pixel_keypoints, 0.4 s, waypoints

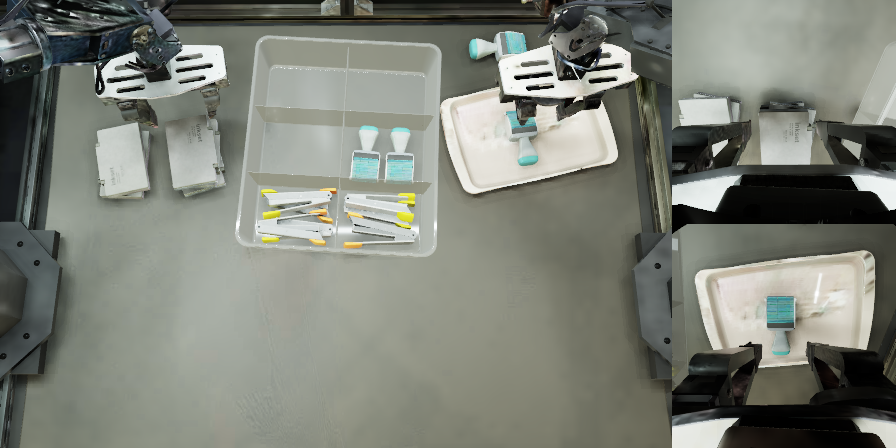R 261 -138 824, 2 26 97, 99 -12 1, 41. L -204 -143 853, 2 24 97, 98 -18 3, 64. Camera 850, -1 -26 -97

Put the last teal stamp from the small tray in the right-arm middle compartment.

R719322563668383555716376554 L321274501380328501314346500
